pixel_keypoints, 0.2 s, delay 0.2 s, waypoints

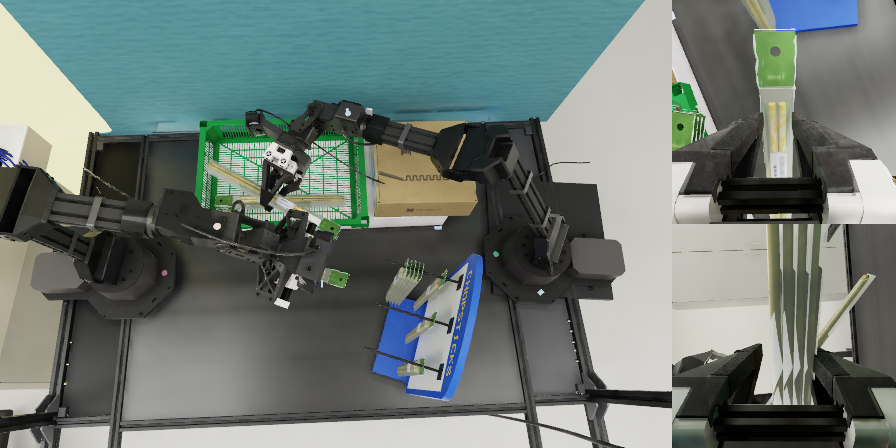R -132 -41 862, -48 86 -16, 7 22 97, 31. L -34 82 784, 55 36 75, -34 92 -20, 21. Camera 1032, 0 -33 -95

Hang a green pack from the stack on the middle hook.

R463390501429463506434472494 L428565518487604484490587479
